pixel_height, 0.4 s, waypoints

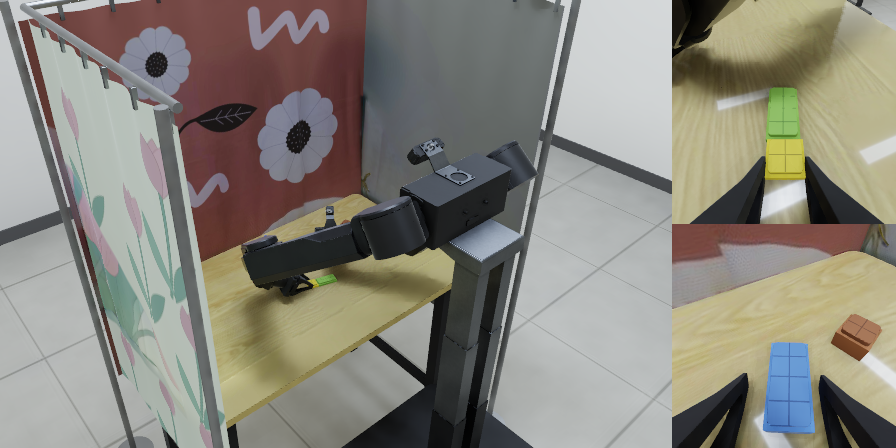R -25 1252 1769, -11 46 88, 99 0 12, 56. L -88 1254 1507, 80 49 35, 40 -1 -92, 30. Camera 1269, 0 56 83, 100 0 0

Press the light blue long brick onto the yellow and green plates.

R329234017500500500444 L308283015500500500470
